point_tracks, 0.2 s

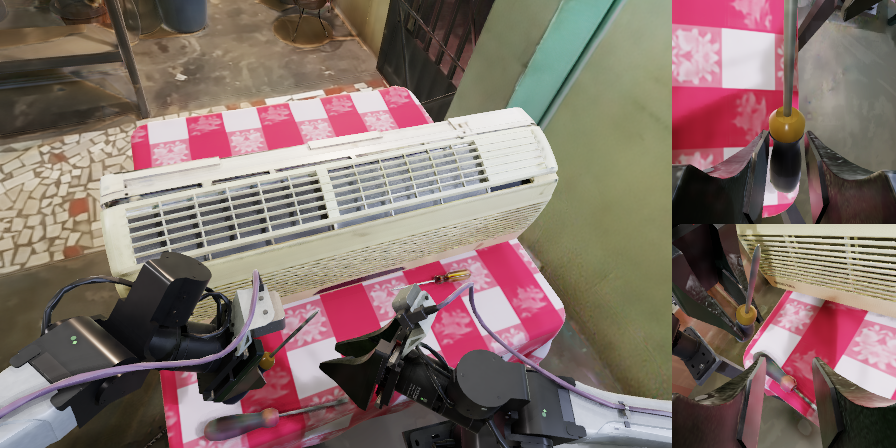R 1 183 557, -88 -36 33, 45 -36 82, 38. L -111 205 565, 70 30 65, 35 65 -68, 29. Camera 777, 11 -57 -81
0: (418.5, 399.3, 0.518)
1: (326.9, 369.8, 0.533)
2: (345.8, 343.4, 0.581)
10: (174.9, 363.5, 0.487)
11: (260.7, 386.1, 0.549)
12: (253.1, 354.9, 0.582)

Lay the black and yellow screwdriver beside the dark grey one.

0: (424.6, 387.4, 0.532)
1: (340.5, 349.9, 0.572)
2: (362.4, 334.6, 0.617)
10: (183.6, 359.7, 0.496)
11: (249.4, 380.4, 0.581)
12: (246.5, 367.7, 0.593)
